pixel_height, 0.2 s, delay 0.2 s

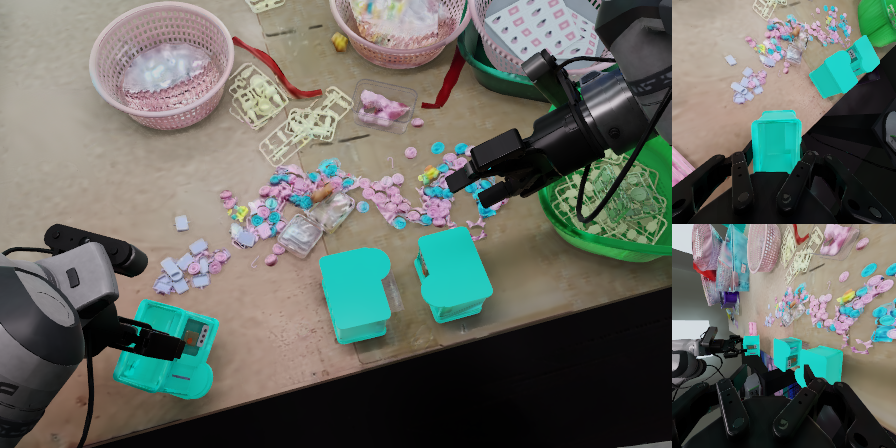R 162 768 404, -77 60 -20, 58 80 17, 88. L -223 836 235, 39 92 10, 87 -33 -36, 71. Camera 955, 0 90 43, 100 0 0

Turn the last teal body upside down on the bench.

R406205199491498525499 L165321156502484458460
